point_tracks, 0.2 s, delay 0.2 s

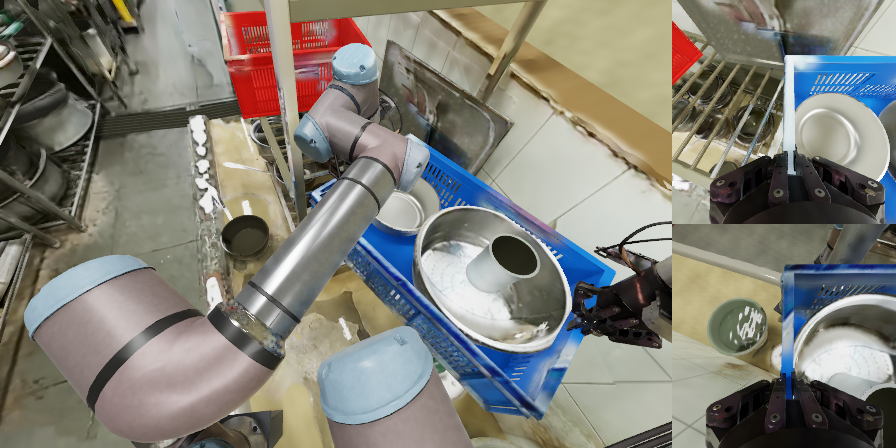R 464 199 487, -17 65 74, -67 -63 39, 10. L 88 -162 706, 18 34 92, 67 65 -37, 10. Camera 1432, 4 -53 -85
0: (644.8, 301.3, 0.398)
1: (585.8, 333.8, 0.481)
2: (569.8, 321.6, 0.493)
10: (364.0, 137.4, 0.595)
11: (371.3, 168.6, 0.700)
12: (363.7, 162.6, 0.711)

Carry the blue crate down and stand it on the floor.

0: (651.0, 266.7, 0.392)
1: (592.2, 304.6, 0.477)
2: (580.2, 299.2, 0.482)
10: (322.2, 154.6, 0.504)
11: (333.8, 182.8, 0.616)
12: (326.8, 179.5, 0.621)
